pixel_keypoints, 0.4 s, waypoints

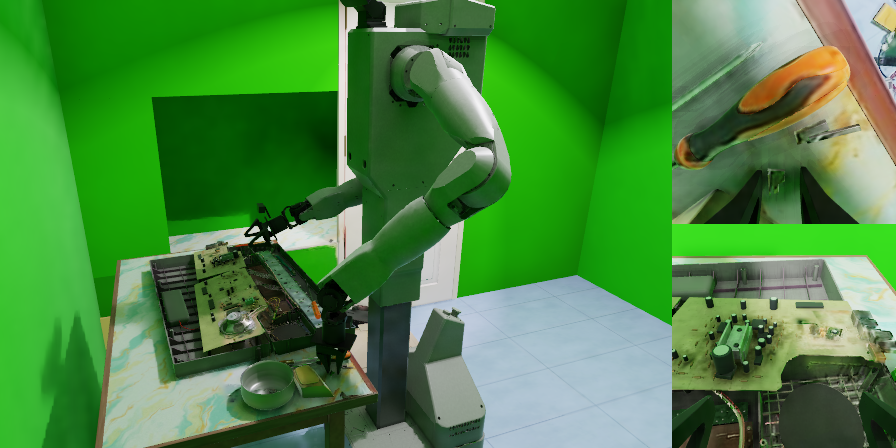R -315 56 1816, -88 45 -14, -32 -34 89, 89. L -6 367 1261, 0 94 33, 96 10 -27, 24. Base. Camera 791, 0 -94 -34

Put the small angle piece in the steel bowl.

R443500500417531500412515500 L498654502504718502491714501 B500500500
